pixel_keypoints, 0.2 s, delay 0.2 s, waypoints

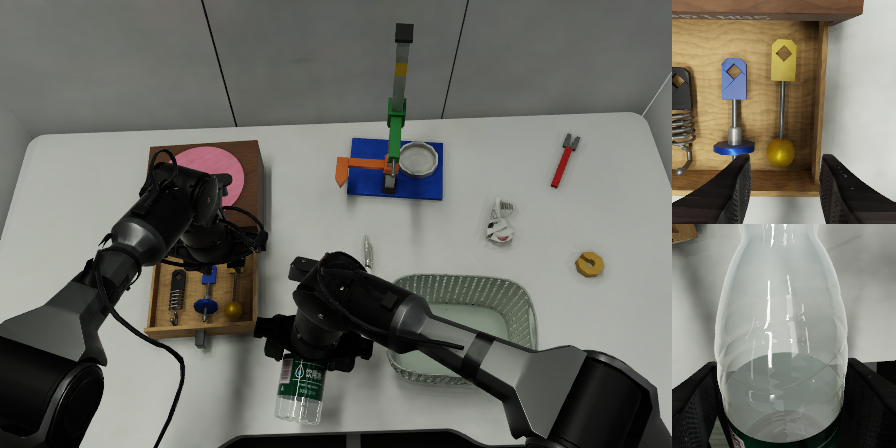R -39 175 760, -17 51 85, 98 21 6, 61. L -165 59 837, 3 44 90, 100 -7 0, 34. Camera 880, -3 -48 -88

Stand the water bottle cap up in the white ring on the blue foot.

R486647497446687498498703498 L369505502408555502369560502
